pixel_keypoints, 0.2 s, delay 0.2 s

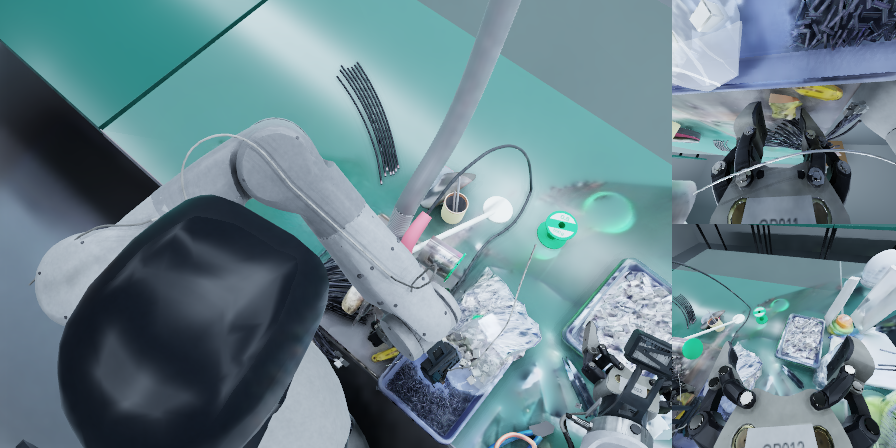R 424 167 841, 45 -65 62, 88 43 -19, 126. L 91 187 1100, -13 20 97, -75 62 -23, 46. Camera 1094, 0 -42 -91

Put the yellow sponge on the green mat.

L558644501531665502561632501
